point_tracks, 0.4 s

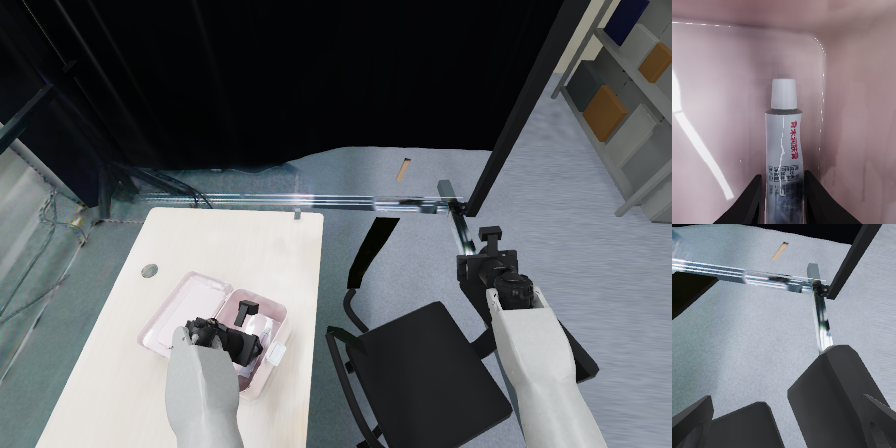R 363 85 847, 9 -26 96, 99 -10 -12, 89. L -205 316 835, 35 42 84, 89 13 -43, 26. Base. Camera 910, -1 -60 -80
0: (496.1, 276.5, 0.731)
1: (456.4, 259.1, 0.853)
2: (500.8, 255.5, 0.840)
10: (224.8, 343.8, 0.735)
11: (261.9, 352.1, 0.826)
12: (247.6, 346.7, 0.845)
base: (0.000, 0.000, 0.000)

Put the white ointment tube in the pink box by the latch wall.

10: (228.7, 344.4, 0.747)
11: (264.4, 352.0, 0.839)
12: (251.8, 347.2, 0.857)
